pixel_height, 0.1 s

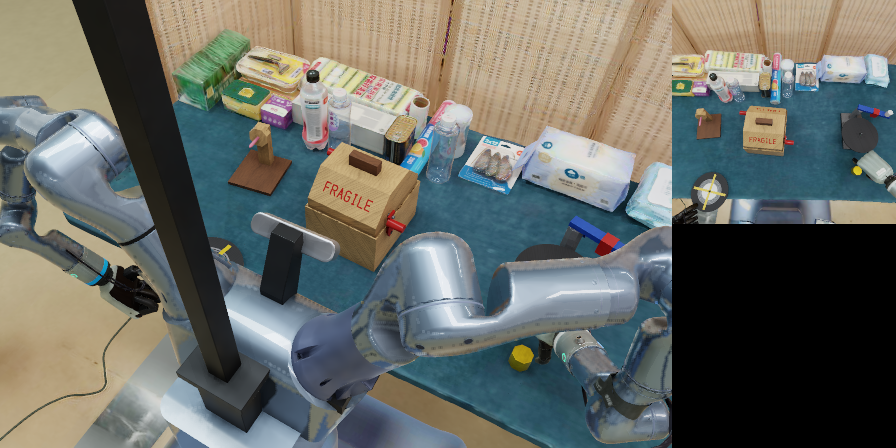R 342 896 498, -17 98 -5, -23 1 97, 51, tips -21 90 125, -36 130 142, -40 79 99, -55 78 85, -68 79 71. L -326 958 685, 93 -1 37, 1 100 0, 5, tips -8 100 108, 11 107 141, 17 79 86, 33 80 75, 51 81 70. Camera 963, 0 76 65, 100 0 0

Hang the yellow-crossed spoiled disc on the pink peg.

R532343067500500500507t500500500i500499500m500500500 L174271024500500500495i500501500
